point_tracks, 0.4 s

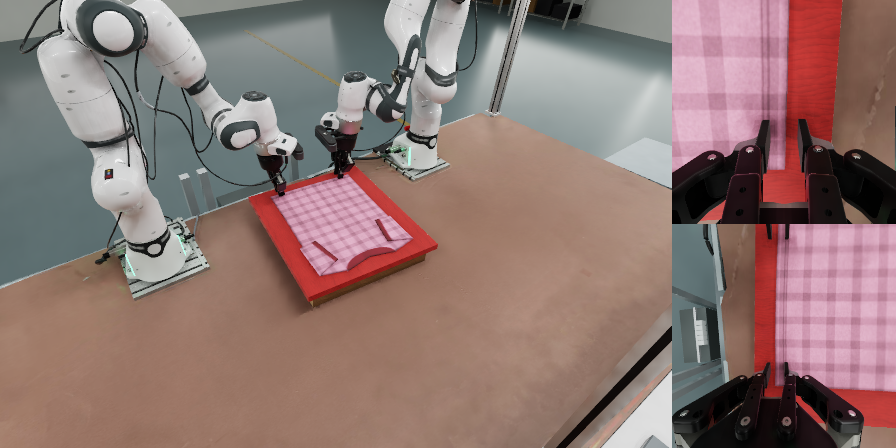R -191 -113 1324, 10 67 73, 47 62 -63, 26. L 10 -182 1406, -15 75 64, -46 -63 63, 25. Camera 878, 0 -76 -65
0: (271.8, 162.7, 1.236)
1: (277.0, 186.8, 1.338)
2: (282.1, 194.4, 1.309)
10: (344.4, 143.9, 1.329)
11: (336.0, 170.0, 1.420)
12: (341.8, 176.8, 1.392)

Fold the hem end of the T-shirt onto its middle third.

0: (273.2, 163.6, 1.241)
1: (279.5, 189.5, 1.336)
2: (281.7, 192.9, 1.323)
10: (344.8, 144.1, 1.332)
11: (338.0, 172.0, 1.415)
12: (340.6, 175.0, 1.402)
